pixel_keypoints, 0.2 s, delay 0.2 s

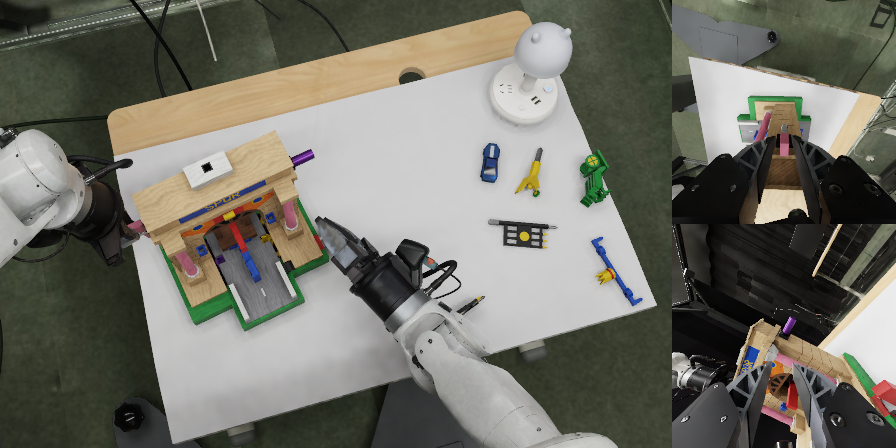R -16 7 1088, -68 -72 18, 30 -5 95, 25. L -281 4 1043, 22 21 95, -45 -84 29, 21. Camera 1230, 0 -32 -95

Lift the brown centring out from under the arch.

R556594505482527503496511503 L251475500291484501304525499
